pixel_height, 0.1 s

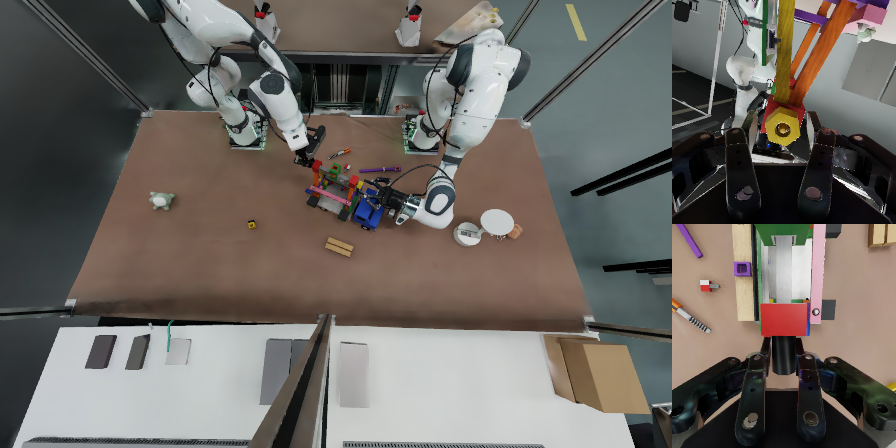R -108 770 528, 18 98 -5, -43 4 -90, 24. L 117 783 420, -90 4 44, -42 26 -87, 44. Camera 1053, 0 95 31, 100 0 0

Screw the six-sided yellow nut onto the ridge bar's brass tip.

R310163283500500500476 L364187275561498474501
